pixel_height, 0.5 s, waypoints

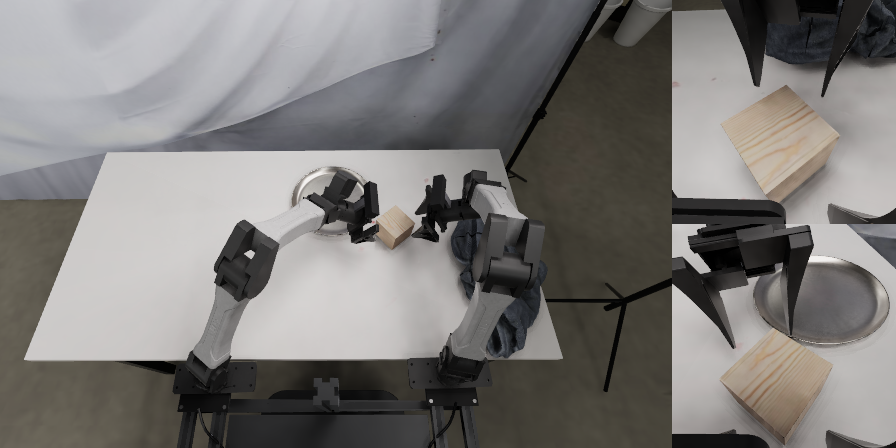R 225 896 491, -82 55 18, 22 2 97, 74. L 93 919 491, 81 59 5, 2 5 -100, 73. Camera 975, -1 88 48, 100 1 0

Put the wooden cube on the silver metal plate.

R412228055499501500500 L377227048505497497500
